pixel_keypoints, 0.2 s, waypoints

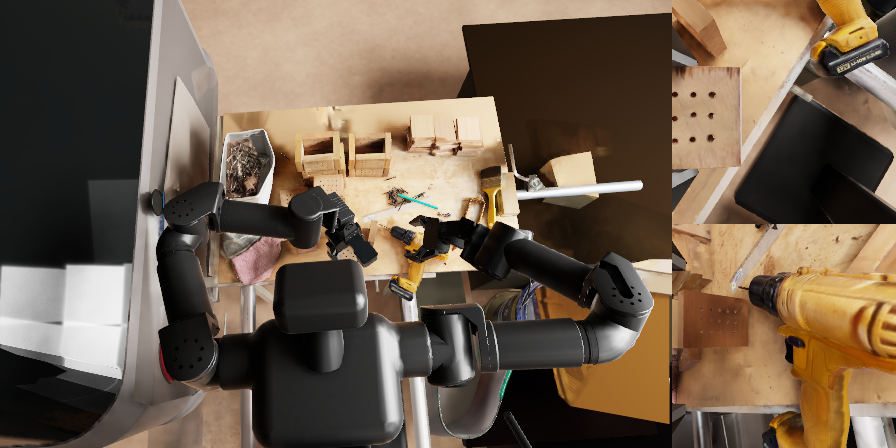R 206 46 1168, -62 11 77, -19 94 -29, 88. L 33 74 1172, 14 48 87, -81 56 -18, 68. Camera 1258, -1 -30 -95

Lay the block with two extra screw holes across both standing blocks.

R607518500575495501570554499 L512496499515532503524513499
